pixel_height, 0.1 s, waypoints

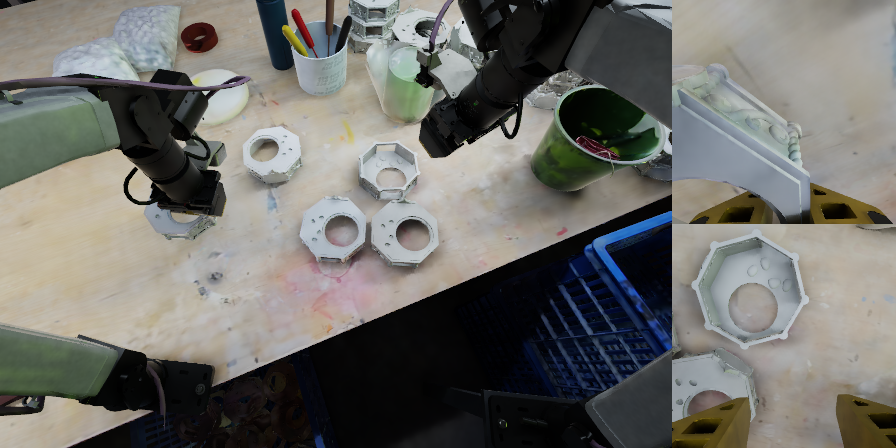R 157 394 322, -16 96 25, 83 -1 56, 45. L -240 481 246, 1 100 0, 100 -1 -10, 15. Camera 554, -3 91 41, 100 3 0

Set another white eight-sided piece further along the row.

R446137159500500500499 L218222029496499500485
